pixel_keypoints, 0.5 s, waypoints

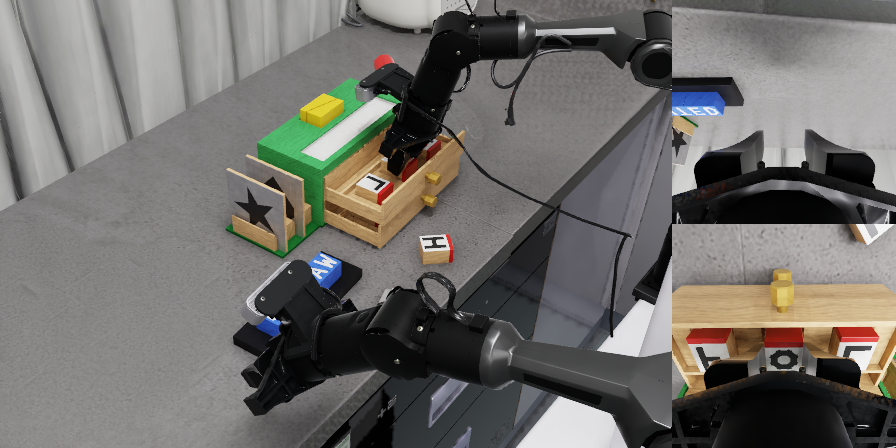R 100 -96 1263, -23 65 73, -59 50 -63, 34. L -75 149 909, -61 25 75, -57 52 -64, 40. Camera 806, 0 -78 -63

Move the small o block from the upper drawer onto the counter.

R666189418608264414600266428 L499683500413734498449679501
